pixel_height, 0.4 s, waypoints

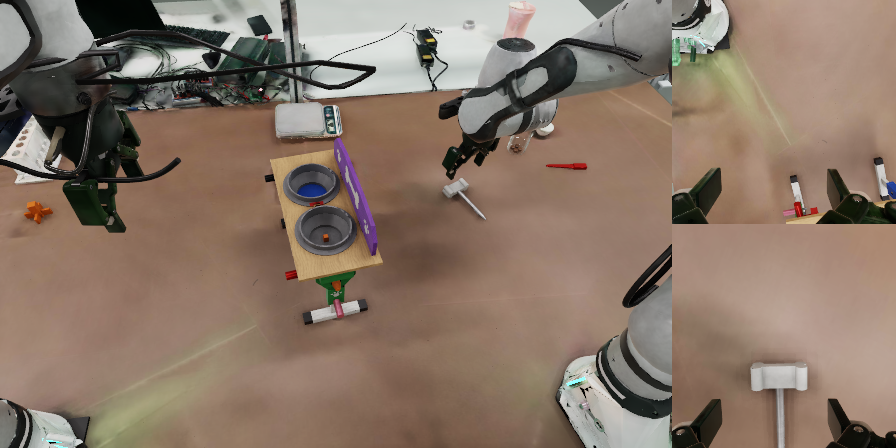R 319 771 778, -5 100 7, 85 1 52, 87. L -283 442 383, -1 100 0, -2 0 100, 88. Camera 857, 0 79 62, 100 0 0

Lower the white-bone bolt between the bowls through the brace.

R460179052500501499501 L129205414500500500499
